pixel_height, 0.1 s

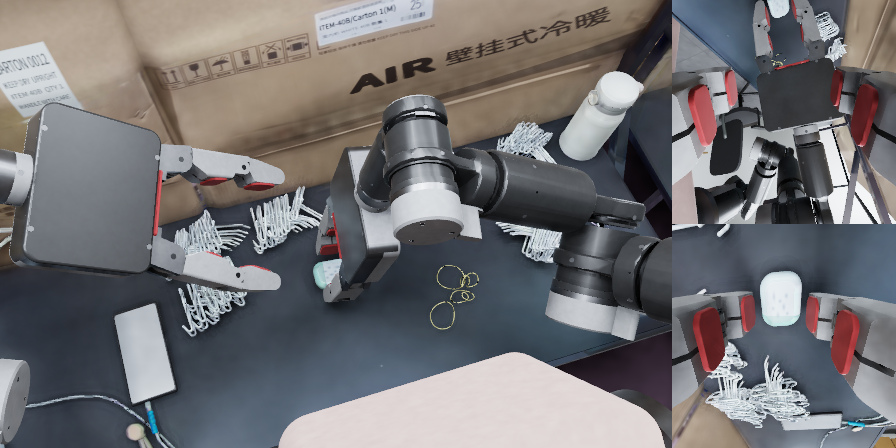R -7 867 299, -19 98 -2, 14 1 -99, 61. L -80 632 269, 73 68 11, 4 -20 98, 105. Camera 897, 0 92 40, 100 0 0

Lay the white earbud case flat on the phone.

R331272028500500500503 L268230265500500500501
